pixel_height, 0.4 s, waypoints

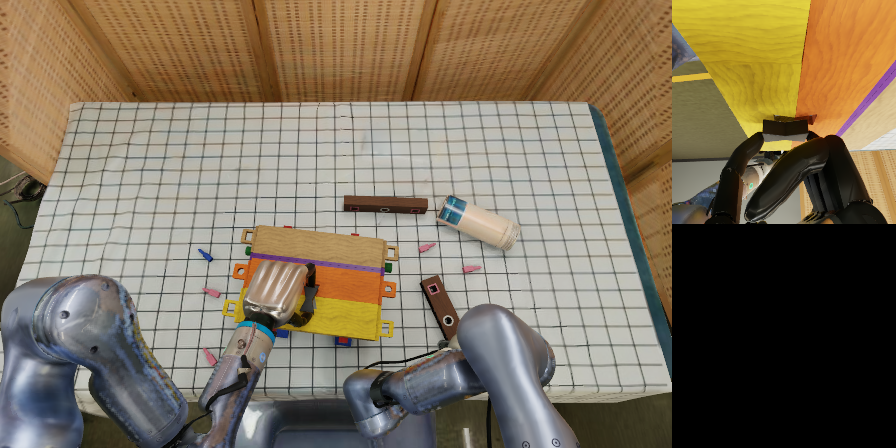R 235 805 82, -21 86 46, 93 3 37, 59, tips -26 92 120, -40 139 137, -40 85 90, -52 87 72, -66 87 59. L -52 681 133, 63 77 -8, 13 -1 99, 43, tips 18 93 115, 40 128 138, 33 85 81, 45 87 64, 61 89 53. Camera 850, -1 93 38, 100 1 0

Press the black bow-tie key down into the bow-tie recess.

R460338046500500499498t500500500i500500500 L310301160500501501485i500501500r500500500
